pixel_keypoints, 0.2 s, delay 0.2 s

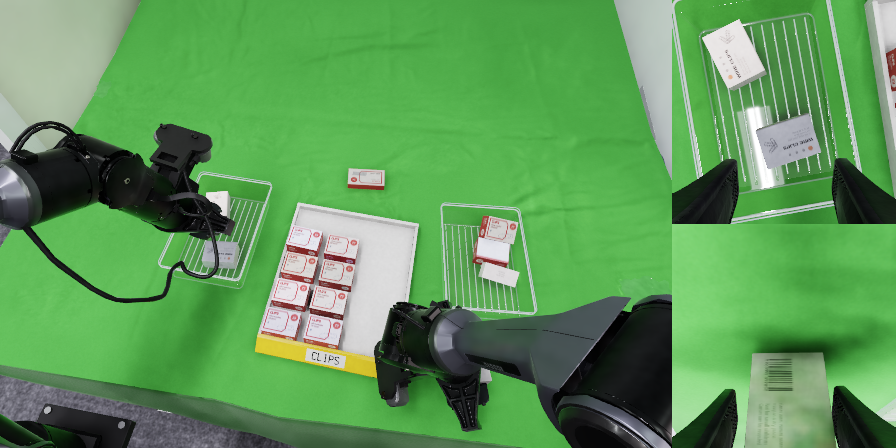R 192 210 645, 51 42 75, -9 -84 53, 49. L -200 -6 660, 14 21 97, 93 31 -20, 48. Camera 689, 0 -52 -85

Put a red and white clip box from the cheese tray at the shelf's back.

R604681434641753440628670447 L321461500385505499343482500
